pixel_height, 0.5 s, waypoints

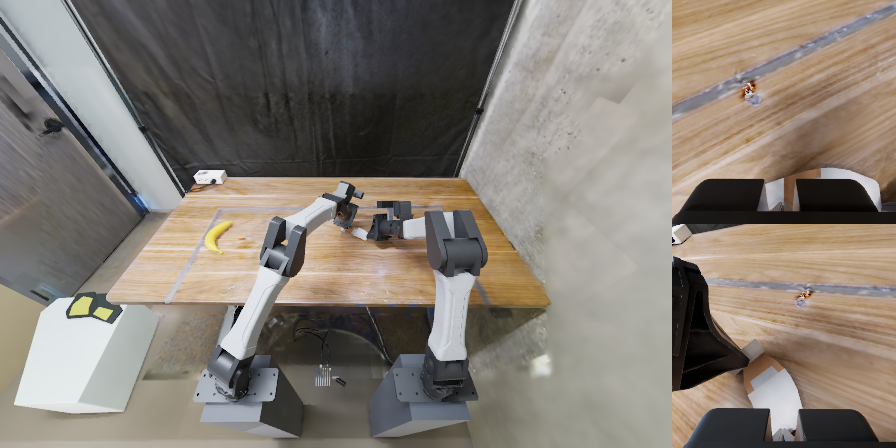R 134 686 616, -57 56 61, 82 35 45, 0. L 45 682 662, 31 78 54, 88 -1 -48, 0. Camera 700, 0 70 71, 100 0 0

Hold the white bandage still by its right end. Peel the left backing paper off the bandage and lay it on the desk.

R369239004497500498500 L343221049505501497500
